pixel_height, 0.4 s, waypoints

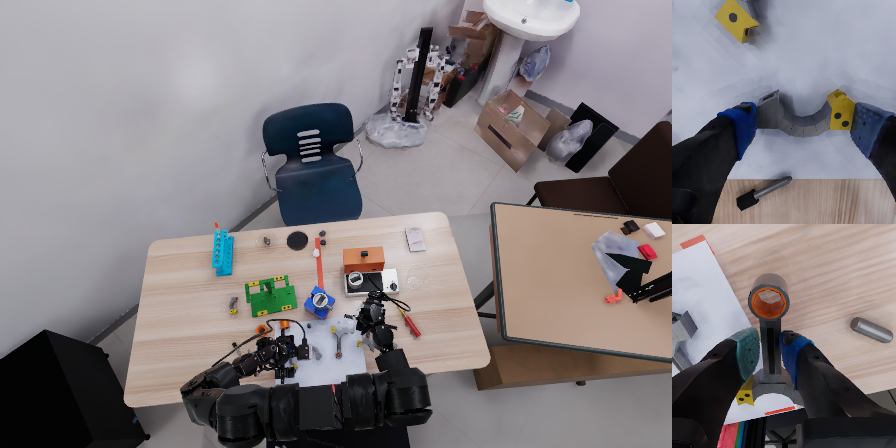R 83 1202 287, 1 100 0, 97 -1 -24, 13. L -169 1237 195, 26 97 2, 7 0 -100, 58. Camera 1251, -2 87 50, 100 2 0

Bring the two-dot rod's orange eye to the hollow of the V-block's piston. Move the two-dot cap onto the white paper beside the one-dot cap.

R369329049500500500487 L294360013499499500519
